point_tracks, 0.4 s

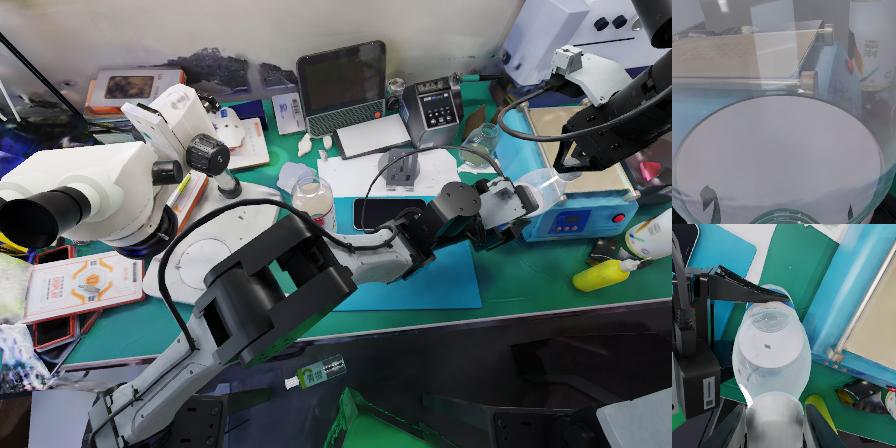R 313 -86 434, -2 31 95, 88 -44 16, 29. L 310 -30 572, 92 -26 29, 34 89 -29, 63. Camera 596, -1 -42 -91
0: (658.3, 98.2, 0.320)
1: (557.8, 166.6, 0.430)
2: (586.0, 151.5, 0.438)
10: (457.5, 224.8, 0.538)
11: (525.4, 228.5, 0.560)
12: (501.8, 186.7, 0.584)

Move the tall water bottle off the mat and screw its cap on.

0: (649.9, 104.7, 0.328)
1: (559.6, 163.4, 0.442)
2: (573.6, 161.6, 0.443)
10: (455.2, 221.9, 0.539)
11: (520.7, 220.6, 0.565)
12: (499.0, 184.8, 0.586)
